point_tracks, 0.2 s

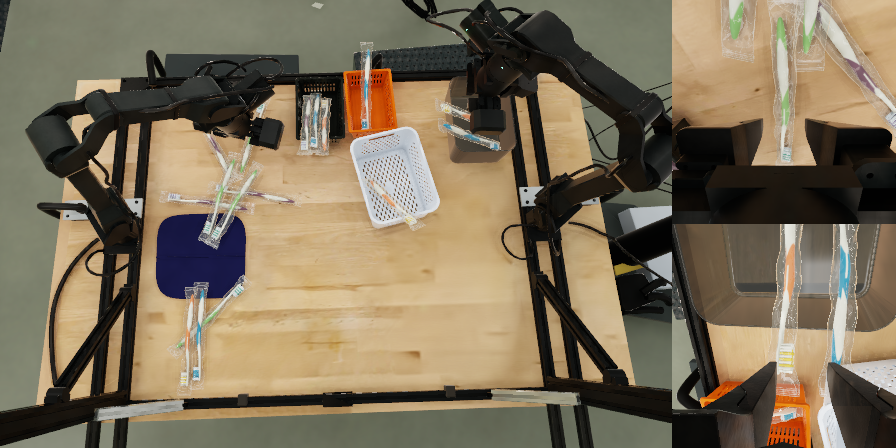R 270 -250 951, -12 13 98, 0 99 -13, 26. L -201 -204 1069, 7 1 100, -97 -25 7, 39. Camera 1027, 0 -26 -96
0: (497.3, 73.2, 0.833)
1: (469.9, 88.6, 0.954)
2: (470.7, 110.6, 0.948)
10: (231.7, 121.5, 0.949)
11: (234.7, 130.6, 1.071)
12: (259.5, 136.8, 1.067)

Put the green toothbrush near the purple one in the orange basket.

0: (497.3, 73.2, 0.833)
1: (469.9, 88.7, 0.954)
2: (470.7, 110.6, 0.948)
10: (231.7, 123.1, 0.948)
11: (234.5, 131.3, 1.070)
12: (259.6, 137.6, 1.066)
